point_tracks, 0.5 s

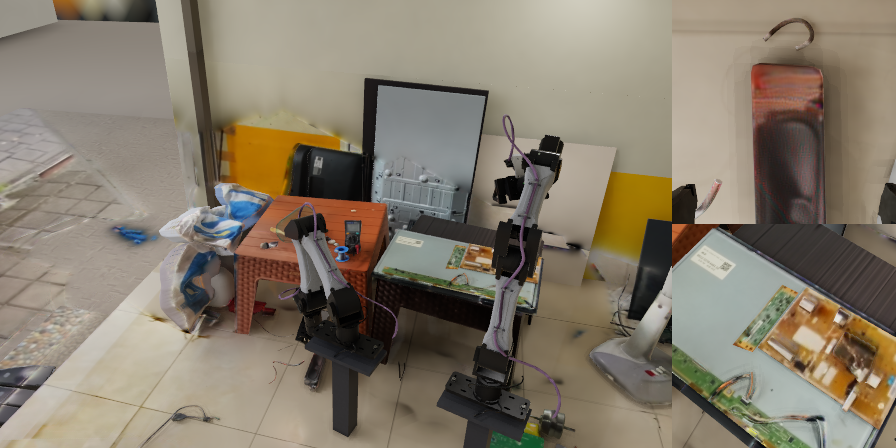R 487 -80 1541, -16 22 96, 98 -11 18, 89. L -65 413 1905, 6 70 71, 97 12 -21, 71. Camera 1039, 0 -87 -49
0: (532.8, 182.7, 1.425)
1: (493.2, 197.3, 1.531)
2: (529.2, 193.5, 1.551)
10: (313.9, 324.1, 1.820)
11: (330.0, 346.5, 1.895)
12: (304.5, 342.1, 1.914)

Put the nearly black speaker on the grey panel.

0: (532.9, 182.6, 1.427)
1: (493.1, 197.2, 1.532)
2: (529.2, 193.3, 1.553)
10: (314.7, 326.8, 1.820)
11: (330.4, 349.3, 1.895)
12: (304.7, 345.1, 1.912)
